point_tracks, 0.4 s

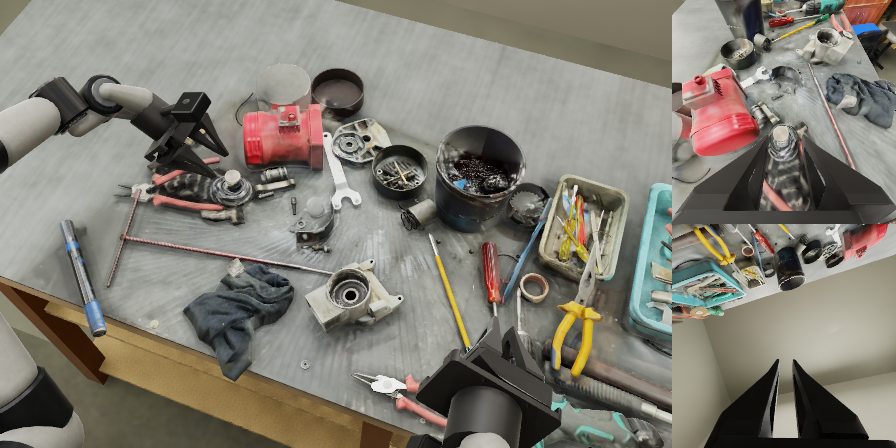R 150 100 621, 31 -57 76, -86 -51 -3, 16. L -188 -96 1055, 73 56 40, -36 81 -46, 41. Camera 947, 0 -51 -86
0: (480.7, 440.5, 0.530)
1: (516.5, 343.8, 0.622)
2: (483.0, 324.1, 0.621)
10: (150.2, 113.8, 1.007)
11: (206.2, 177.0, 1.041)
12: (223.6, 147.0, 1.069)

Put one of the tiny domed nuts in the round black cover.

0: (480.4, 439.8, 0.529)
1: (516.8, 343.0, 0.621)
2: (482.7, 323.0, 0.620)
10: (140.1, 90.3, 0.958)
11: (184.8, 162.8, 1.018)
12: (205.3, 131.9, 1.045)
